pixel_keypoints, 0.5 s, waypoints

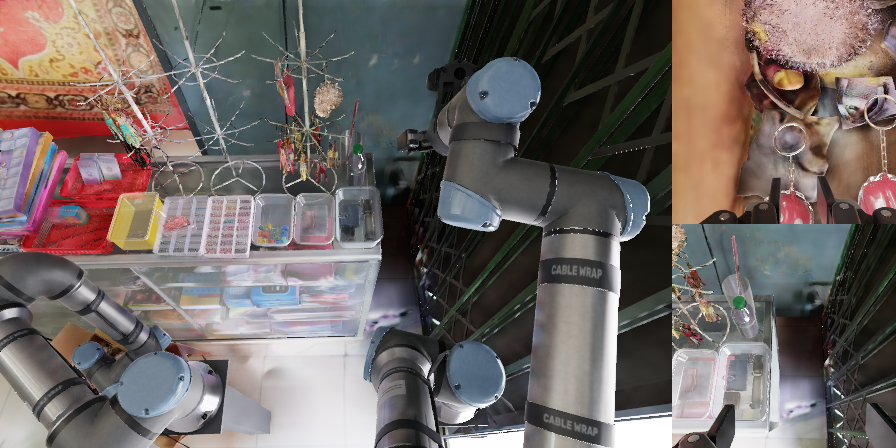R 185 -145 735, -2 2 100, 100 -2 2, 88. L -744 569 1301, -13 65 75, 34 -68 65, 28. Camera 985, 0 -51 -86

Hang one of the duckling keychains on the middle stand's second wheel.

L278739518290747514284760524
